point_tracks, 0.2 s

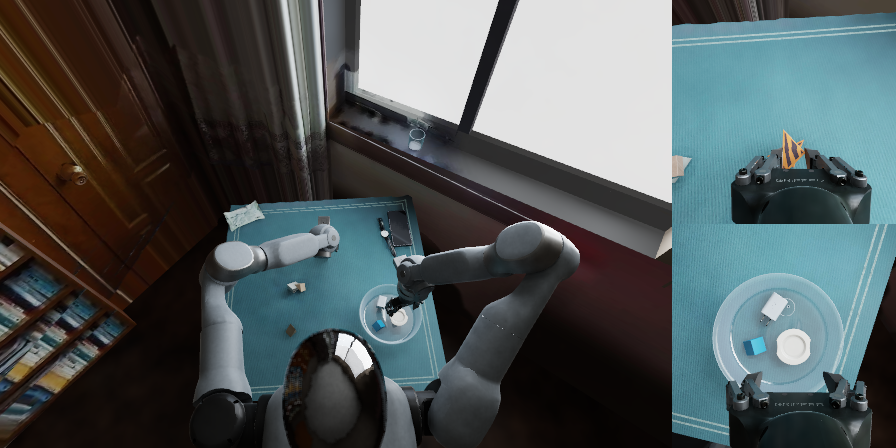R 219 292 1271, 3 55 84, 95 -27 14, 77. L -34 96 1494, 3 15 99, 100 1 -3, 28. Camera 1357, -2 -55 -84
0: (406.6, 298.0, 1.170)
1: (388.4, 316.3, 1.264)
2: (415.5, 307.4, 1.278)
10: (325.6, 245.7, 1.375)
11: (333.5, 248.8, 1.493)
12: (321.2, 248.6, 1.494)

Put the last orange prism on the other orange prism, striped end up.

0: (406.5, 297.9, 1.170)
1: (388.3, 316.3, 1.264)
2: (415.5, 307.4, 1.278)
10: (325.6, 245.8, 1.375)
11: (331.8, 248.8, 1.493)
12: (322.9, 248.7, 1.494)
